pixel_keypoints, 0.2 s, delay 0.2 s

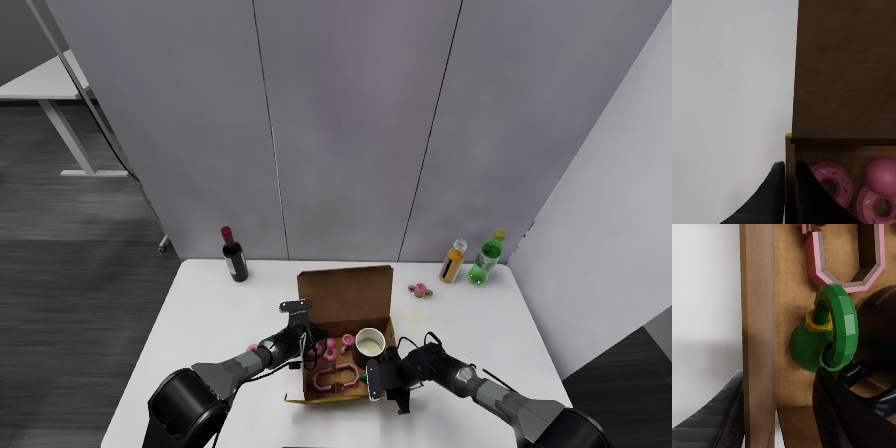R 122 406 807, -29 61 74, -9 -78 62, 34. L -96 309 897, -5 29 96, 100 -7 8, 5. Camera 945, 1 -71 -71

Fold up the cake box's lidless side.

R570715517553761502548727507 L464668500469664500462666500
